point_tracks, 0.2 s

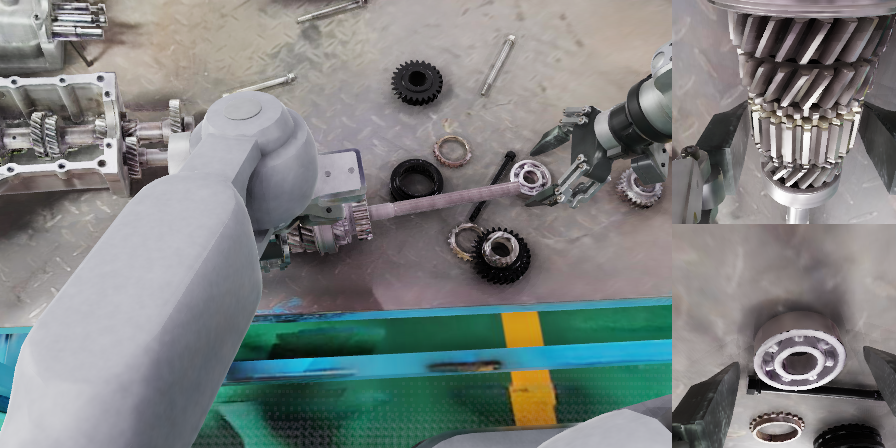R 251 -60 791, -41 30 86, -20 89 -41, 73. L -79 9 746, -6 17 98, 16 97 -16, 56. Camera 710, 0 -42 -91
0: (607.4, 137.5, 0.688)
1: (535.4, 146.4, 0.810)
2: (530.4, 209.4, 0.772)
10: (264.7, 212.5, 0.628)
11: (275.0, 262.8, 0.739)
12: (266.0, 200.7, 0.752)

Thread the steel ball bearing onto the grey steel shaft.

0: (604.5, 139.0, 0.692)
1: (533.5, 147.7, 0.814)
2: (528.1, 210.6, 0.776)
10: (265.0, 212.5, 0.627)
11: (272.8, 246.2, 0.743)
12: (268.6, 217.0, 0.748)
